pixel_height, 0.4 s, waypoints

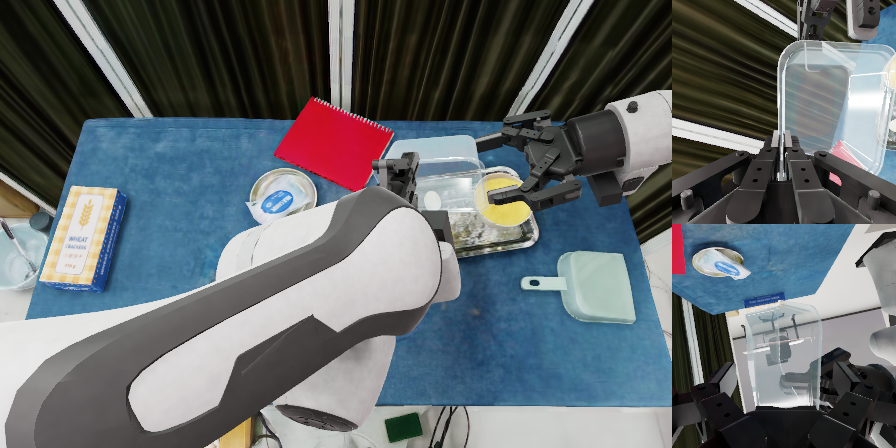R 199 510 296, -93 35 -9, 1 -21 -98, 85. L 92 484 287, 33 30 89, 30 86 -41, 3. Camera 842, 0 92 39, 100 0 0

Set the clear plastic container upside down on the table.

R485170332500500500460 L409166358500500500497
